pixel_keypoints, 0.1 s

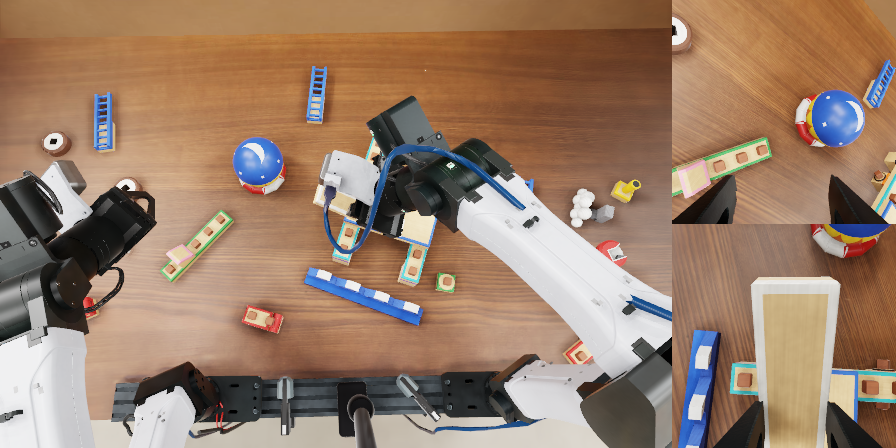R 32 -27 649, -46 12 88, 25 -93 26, 31. L -279 -22 589, 7 -43 90, 74 -58 -34, 43. Camera 780, 0 -30 -95

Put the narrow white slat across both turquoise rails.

R556455520524493533526476521 L244570521300498539263538511
